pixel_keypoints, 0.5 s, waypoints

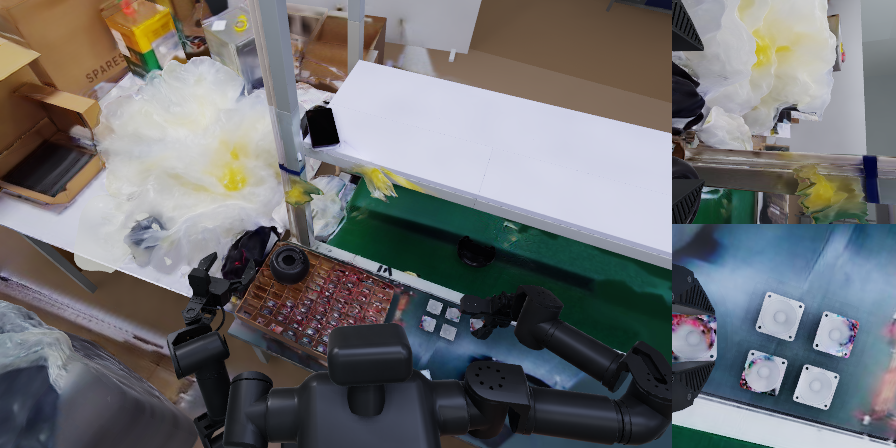R 441 319 1284, -11 48 87, 12 -86 49, 44. L -299 92 1223, 22 -63 75, 97 19 -12, 108. Camera 1299, -2 -57 -82

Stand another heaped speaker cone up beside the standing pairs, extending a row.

R656628524633654524637632520
